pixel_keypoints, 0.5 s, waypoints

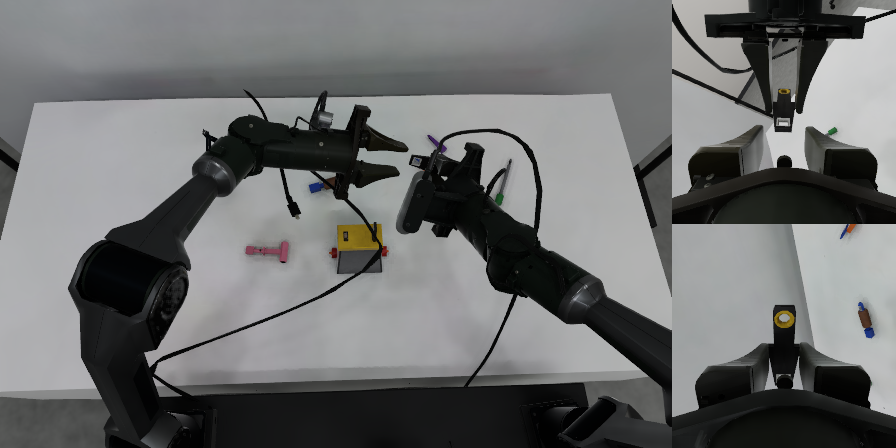R 152 -85 736, -24 -57 79, -22 82 52, 25. L 87 -99 731, 94 5 33, -22 83 52, 35. Camera 954, -2 -38 -93

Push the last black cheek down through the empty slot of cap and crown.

R635481501601409509596426492 L500394510569426508578383511
